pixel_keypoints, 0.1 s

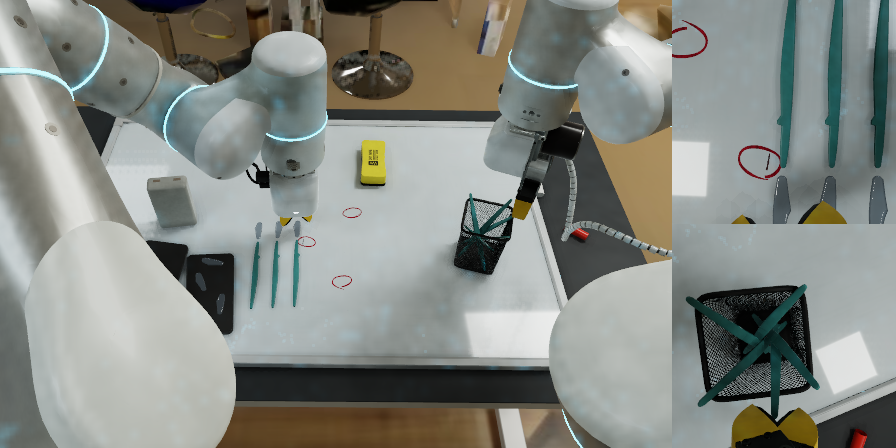R 305 -16 939, -1 65 76, 39 -70 60, 6. L -74 -1 1053, -2 64 76, -100 -1 -2, 23. Camera 836, 1 -64 -77

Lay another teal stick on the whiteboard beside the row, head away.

R710400485686486488689473485 L448418472439487476466489474
